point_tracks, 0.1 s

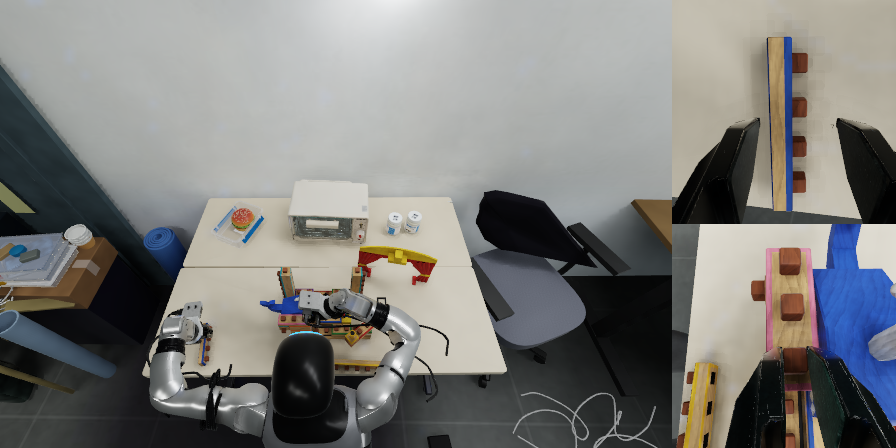R -91 277 917, -72 44 54, 0 -78 63, 13. L -414 345 963, -3 39 92, 99 -11 8, 43. Camera 1030, 1 -63 -78
0: (334.0, 305.3, 0.852)
1: (304.9, 322.8, 0.906)
2: (305.6, 312.0, 0.927)
10: (187.4, 331.8, 0.852)
11: (213.6, 333.1, 0.965)
12: (192.8, 335.9, 0.960)

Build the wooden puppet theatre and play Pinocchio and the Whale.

0: (335.4, 308.0, 0.862)
1: (308.4, 324.3, 0.923)
2: (309.0, 318.0, 0.936)
10: (186.4, 333.3, 0.852)
11: (212.4, 335.1, 0.965)
12: (191.0, 338.3, 0.958)
